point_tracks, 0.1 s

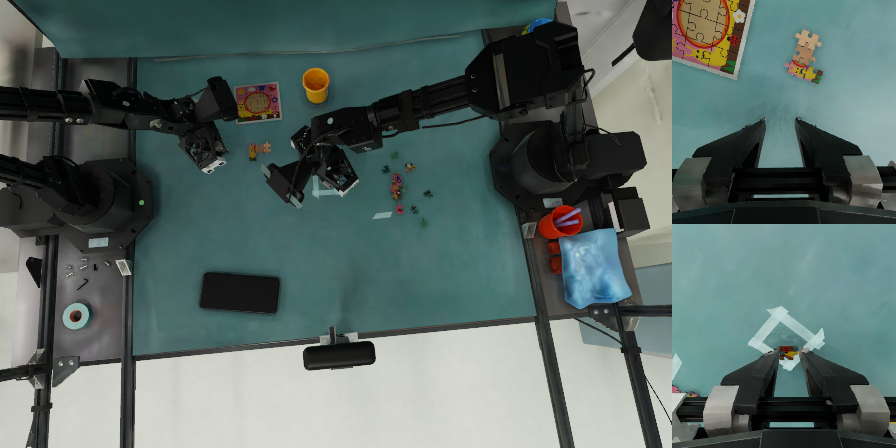R -22 -108 875, -1 21 98, -69 -71 14, 19. L -251 -172 880, 29 8 95, 43 88 -20, 29. Camera 861, -1 -21 -98
0: (324.8, 152.7, 0.757)
1: (331.9, 180.3, 0.872)
2: (319.5, 167.7, 0.878)
10: (184.7, 127.9, 0.766)
11: (224.5, 154.3, 0.875)
12: (216.1, 135.1, 0.885)

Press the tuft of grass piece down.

0: (322.5, 155.9, 0.764)
1: (329.4, 182.1, 0.879)
2: (318.1, 171.0, 0.884)
10: (183.6, 128.0, 0.767)
11: (223.7, 154.5, 0.877)
12: (215.0, 134.8, 0.887)
